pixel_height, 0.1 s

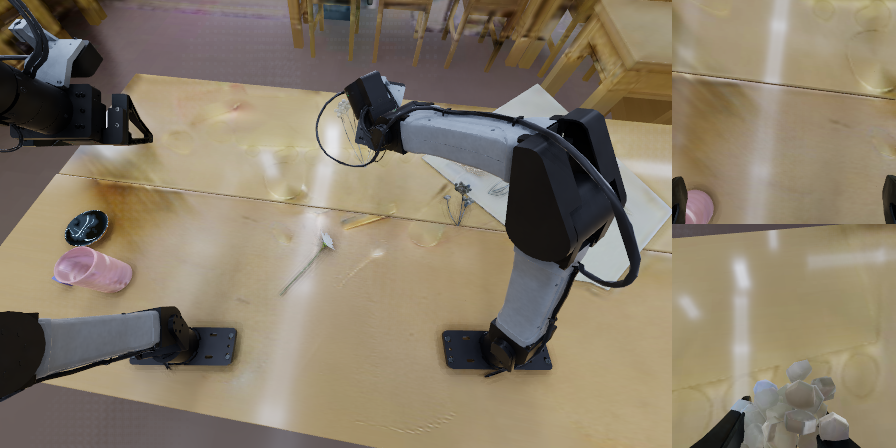R 107 485 511, 17 64 75, 97 1 -23, 27. L -344 306 312, 3 89 45, 100 -2 -2, 98. Camera 617, -1 89 46, 100 1 0

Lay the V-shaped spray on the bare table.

R369136124499509496473 L113136312
